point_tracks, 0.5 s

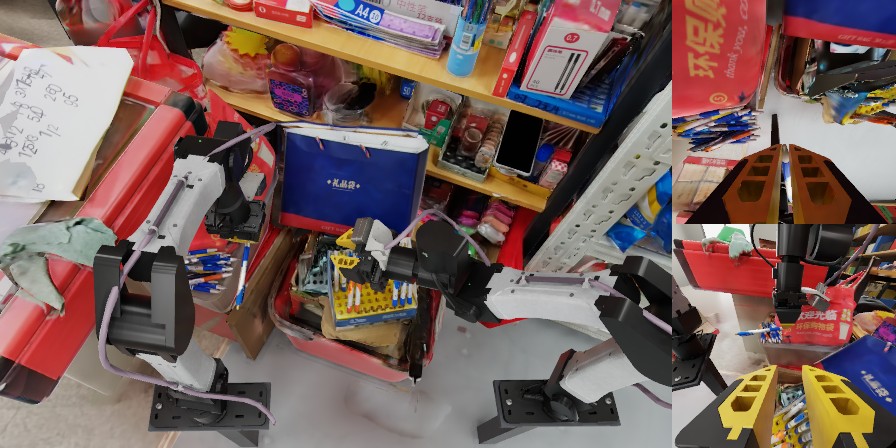R 7 46 858, -92 -17 35, 31 -88 36, 24. L -164 23 931, 10 49 86, 98 8 -16, 5. Camera 959, 0 -49 -87
0: (409.1, 265.7, 0.816)
1: (336.5, 263.0, 0.850)
2: (344.3, 239.6, 0.866)
10: (228.2, 201.8, 0.827)
11: (253.5, 237.1, 0.929)
12: (240.4, 235.9, 0.933)

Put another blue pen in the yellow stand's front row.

0: (411.5, 276.3, 0.820)
1: (338.8, 258.8, 0.837)
2: (349.9, 237.6, 0.856)
10: (229.2, 179.5, 0.828)
11: (265.6, 219.3, 0.918)
12: (258.5, 228.2, 0.910)
